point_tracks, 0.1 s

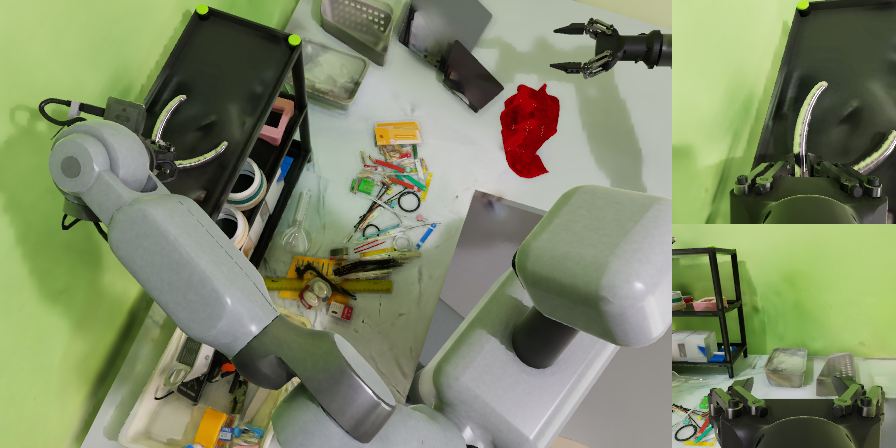R 456 -366 1164, -94 -10 32, 22 -91 35, 89. L -283 -125 874, -11 -25 96, 96 22 17, 15. Camera 1273, 0 -33 -94
0: (618.3, 48.2, 1.125)
1: (552.4, 69.5, 1.145)
2: (556.8, 27.4, 1.183)
10: (137.9, 154.5, 0.759)
11: (166.7, 147.1, 0.877)
12: (143.8, 141.7, 0.871)

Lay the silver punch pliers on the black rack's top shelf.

10: (142.7, 158.3, 0.772)
11: (166.0, 151.4, 0.890)
12: (153.3, 148.3, 0.886)
